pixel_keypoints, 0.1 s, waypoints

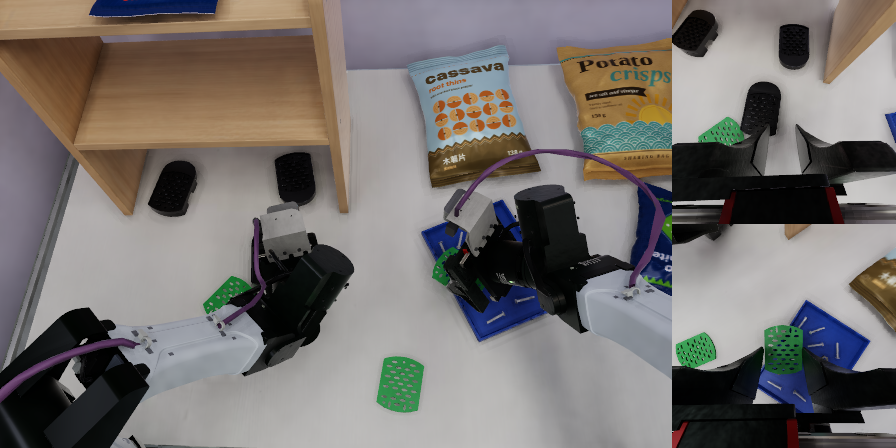R 190 68 843, -56 -6 83, 58 -74 34, 60. L -64 63 879, -12 -50 86, 98 -22 1, 38. Camera 852, -8 -46 -88

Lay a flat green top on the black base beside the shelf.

R693583499619583508632553492 L450629503480546502419565504
